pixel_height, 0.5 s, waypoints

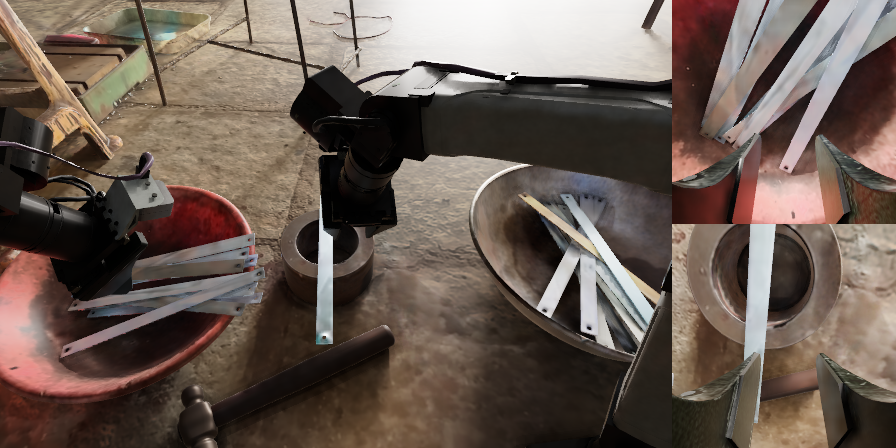R 10 416 396, -14 86 48, 99 9 12, 44. L -308 418 325, 27 86 43, 57 21 -79, 44. Camera 576, -2 72 70, 100 3 0

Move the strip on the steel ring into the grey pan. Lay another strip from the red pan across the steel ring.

R328232155503506498501 L095314118505531498501
